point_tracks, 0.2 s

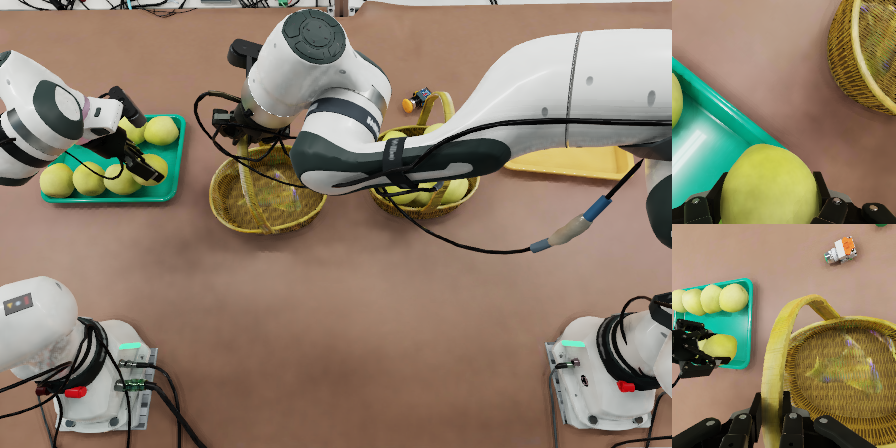R -175 -157 765, -43 13 89, 90 10 42, 20. L -427 -126 962, 35 36 86, 61 62 -50, 69. Camera 938, -1 -35 -94
0: (259.2, 115.8, 0.658)
1: (231.1, 137.6, 0.757)
2: (252.7, 141.5, 0.774)
10: (111.7, 142.6, 0.859)
11: (161.2, 180.7, 0.940)
12: (146.5, 159.7, 0.985)

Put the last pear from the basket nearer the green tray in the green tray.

0: (260.8, 118.1, 0.663)
1: (238.9, 141.3, 0.766)
2: (249.6, 143.1, 0.774)
10: (110.6, 144.6, 0.864)
11: (155.0, 178.1, 0.958)
12: (146.3, 166.8, 0.981)
